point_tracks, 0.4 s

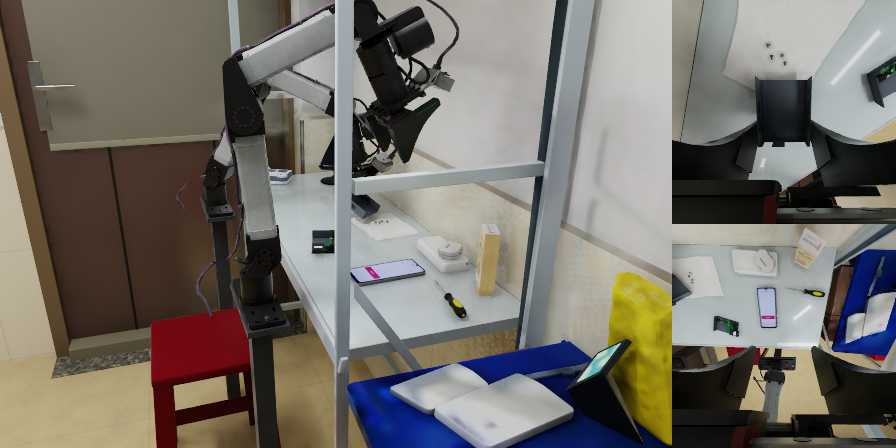R 113 -142 996, 43 77 47, 33 35 -88, 87. L 52 -77 1480, 23 96 14, -60 26 -75, 74. Camera 530, 0 -93 -36
0: (370.7, 91.9, 0.939)
1: (384.5, 142.3, 1.043)
2: (408.9, 155.4, 0.949)
10: (344.8, 154.1, 1.463)
11: (344.7, 200.0, 1.445)
12: (364.1, 192.7, 1.516)

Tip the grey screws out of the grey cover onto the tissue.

0: (370.6, 91.9, 0.939)
1: (384.4, 142.3, 1.043)
2: (408.9, 155.4, 0.949)
10: (350.4, 150.8, 1.444)
11: (346.8, 195.7, 1.462)
12: (357.6, 191.1, 1.502)
